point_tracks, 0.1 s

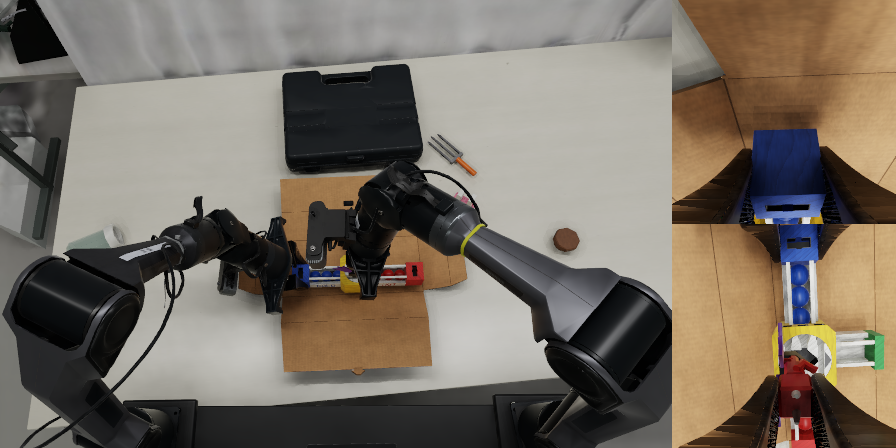R 32 53 756, -15 40 90, 1 -91 41, 17. L -65 91 865, 49 35 80, -1 -91 40, 32. Camera 868, -2 -39 -92
0: (374.0, 227.4, 0.648)
1: (356.6, 269.4, 0.749)
2: (356.5, 247.0, 0.764)
10: (256.8, 255.5, 0.769)
11: (299.5, 261.6, 0.875)
12: (298.9, 289.7, 0.854)

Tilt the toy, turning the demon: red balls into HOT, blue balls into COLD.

0: (406.6, 235.4, 0.590)
1: (361.9, 270.2, 0.687)
2: (362.3, 256.7, 0.695)
10: (250.3, 257.0, 0.771)
11: (292.5, 270.4, 0.872)
12: (292.5, 281.3, 0.864)
